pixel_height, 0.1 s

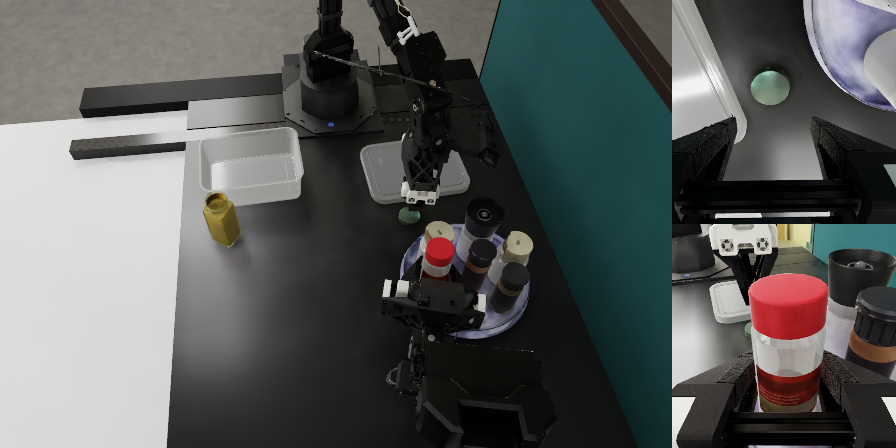R 158 730 453, 18 10 98, 98 -1 -18, 38. L 140 735 606, 0 100 -2, -8 -2 -100, 58. Camera 815, 0 81 59, 100 0 0

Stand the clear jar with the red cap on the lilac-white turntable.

R434271068497501500489 L415195066502498501501
